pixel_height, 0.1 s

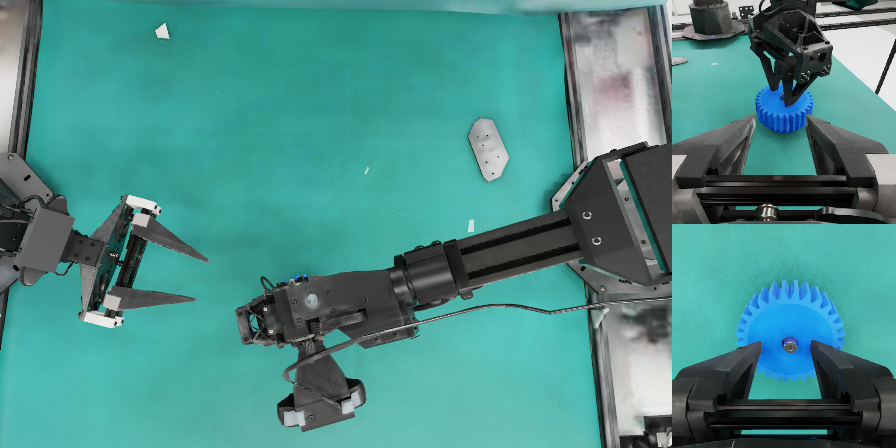R -11 630 2, 1 100 1, -97 2 -26, 44. L -151 569 40, 96 15 -25, -25 0 -97, 44. Camera 691, 5 98 18, 100 -5 0

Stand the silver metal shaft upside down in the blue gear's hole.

R307309104499500502501 L189277122500500500501
